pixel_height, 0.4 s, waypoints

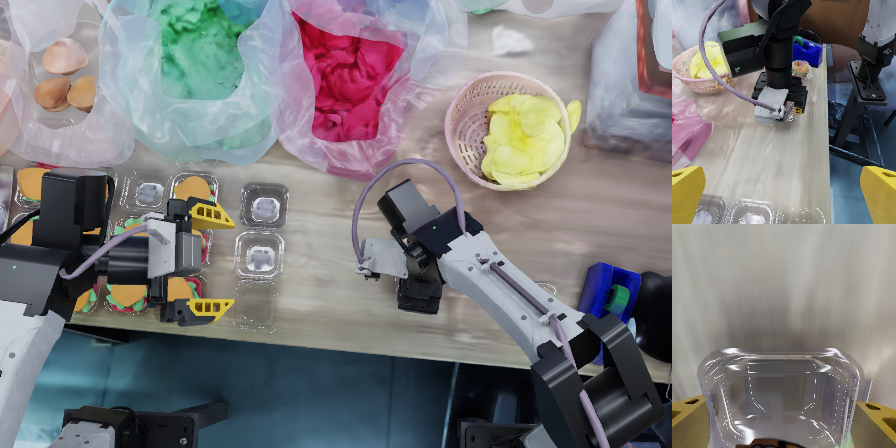R 133 923 154, 1 100 -2, 15 1 99, 73. L -136 696 131, 93 38 4, 5 -1 -100, 90. Camera 953, 0 97 25, 100 0 0

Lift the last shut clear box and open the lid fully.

R418274037500575499498 L224263257500500500501
